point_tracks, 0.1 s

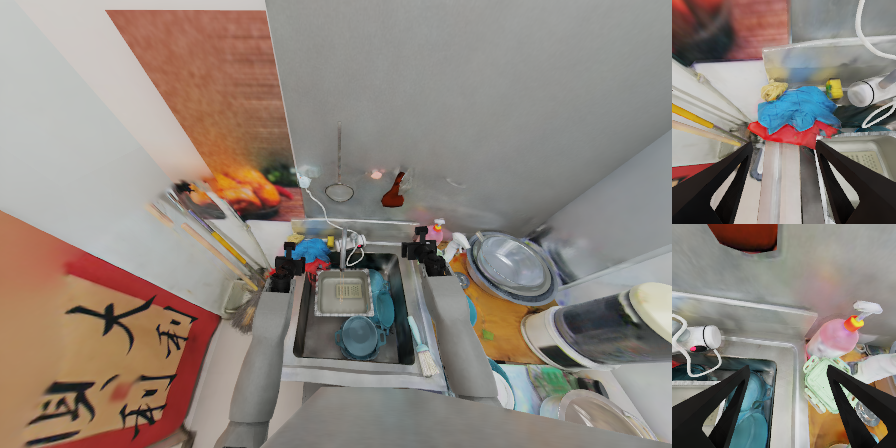R 344 86 830, 8 -28 96, 99 -8 -10, 89. L -189 155 832, -3 -20 98, 100 7 5, 75. Base. Camera 1159, 0 -62 -79
0: (424.2, 255.6, 0.715)
1: (401.3, 244.3, 0.835)
2: (426.9, 242.6, 0.824)
10: (287.2, 271.1, 0.714)
11: (304.0, 259.7, 0.834)
12: (282.5, 258.4, 0.830)
base: (0.000, 0.000, 0.000)

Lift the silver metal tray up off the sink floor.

0: (424.1, 255.6, 0.715)
1: (401.2, 244.3, 0.835)
2: (426.9, 242.7, 0.824)
10: (289.1, 278.0, 0.712)
11: (305.2, 266.3, 0.832)
12: (285.0, 265.4, 0.829)
